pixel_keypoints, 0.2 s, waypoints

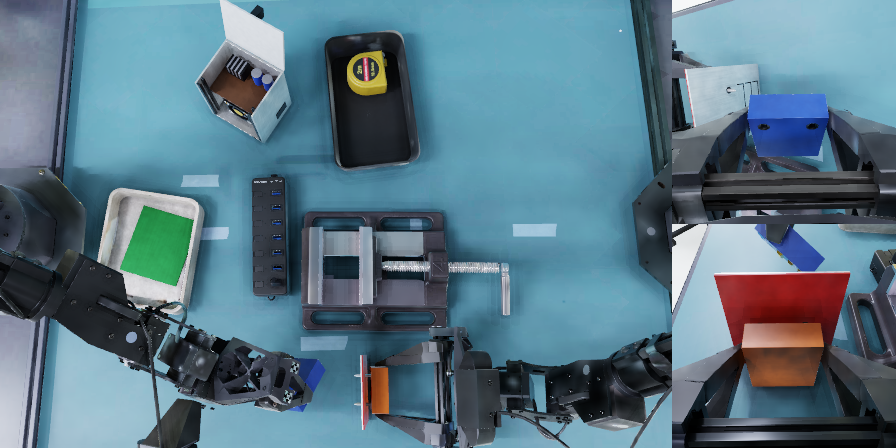R 65 206 729, -91 9 40, 0 -98 21, 54. L -63 202 703, 59 45 67, -78 10 62, 54. Camera 806, -3 -22 -98

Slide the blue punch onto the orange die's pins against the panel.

R650750500553784502552709498 L368703507433765478468739499
